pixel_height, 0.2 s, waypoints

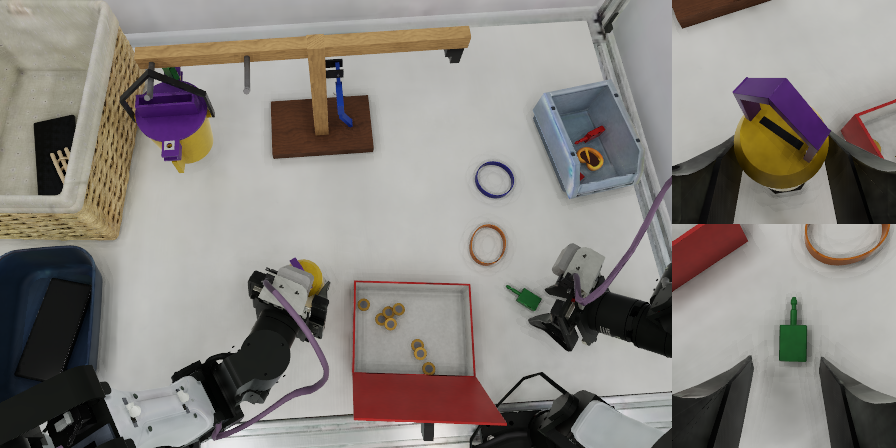R 319 778 139, -63 65 42, 56 2 83, 50. L -54 741 171, 37 26 89, 92 -2 -38, 58. Camera 811, -1 94 33, 100 1 0

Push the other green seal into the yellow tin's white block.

R539300028503500500501 L303282062498500504458
